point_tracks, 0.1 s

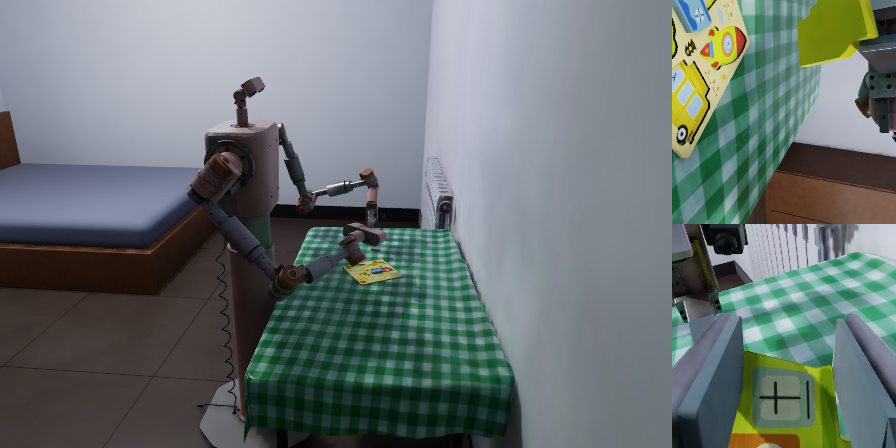R 158 22 1979, 43 -13 90, 88 29 -38, 28. L 144 7 2089, -10 61 -79, -5 -79 -61, 78. Camera 863, 0 -94 -34
0: (364.8, 234.1, 1.871)
1: (370.8, 228.0, 1.988)
2: (381.9, 231.5, 1.970)
10: (372.1, 208.7, 2.183)
11: (370.8, 216.2, 2.059)
12: (370.9, 235.0, 2.119)

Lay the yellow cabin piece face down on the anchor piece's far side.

0: (365.1, 233.8, 1.871)
1: (371.0, 226.1, 1.986)
2: (381.0, 229.3, 1.971)
10: (371.8, 209.6, 2.183)
11: (370.7, 214.6, 2.056)
12: (370.6, 234.6, 2.109)
